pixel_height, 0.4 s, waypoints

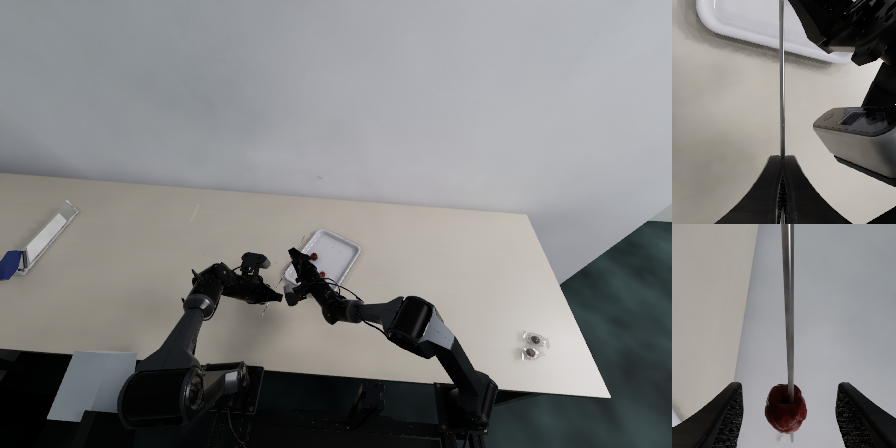R -127 778 476, -60 6 80, -6 -100 4, 53. L -182 778 347, 40 89 22, 88 -32 -34, 1. Camera 919, 1 79 62, 100 -1 0

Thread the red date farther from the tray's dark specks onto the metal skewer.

R306263129468498522501 L271296141500500500499
